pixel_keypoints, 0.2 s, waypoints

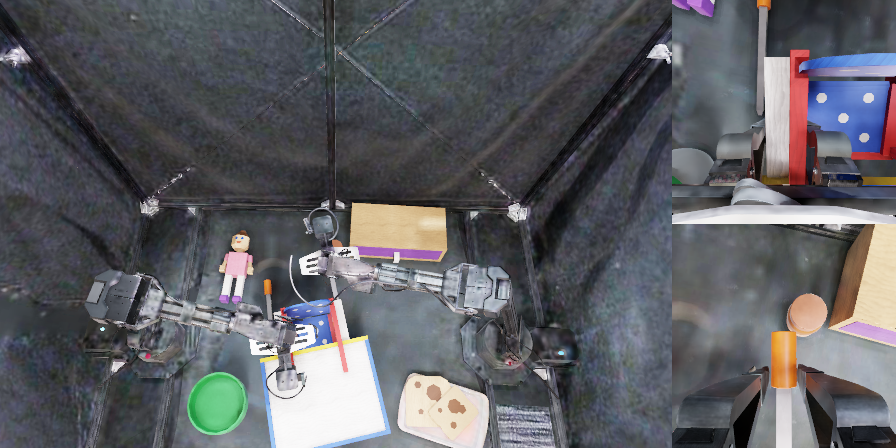R -20 102 1193, -7 2 100, 98 -19 7, 20. L -132 294 1120, -6 29 95, 98 -17 11, 28. Camera 1260, 0 -43 -90

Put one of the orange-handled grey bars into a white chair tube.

R496562479489558481496556481 L446667500453670499446671501
